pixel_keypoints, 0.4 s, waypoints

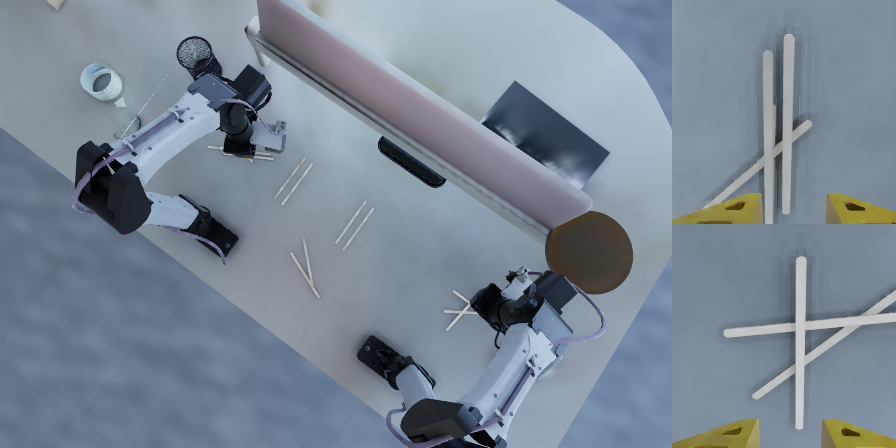R 343 189 836, 1 10 99, 73 68 -8, 21. L -213 -193 893, -1 14 99, -8 99 -14, 22. Camera 964, -1 -12 -99

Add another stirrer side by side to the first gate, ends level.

R674635503641614503656635502 L398351492410395493413366494
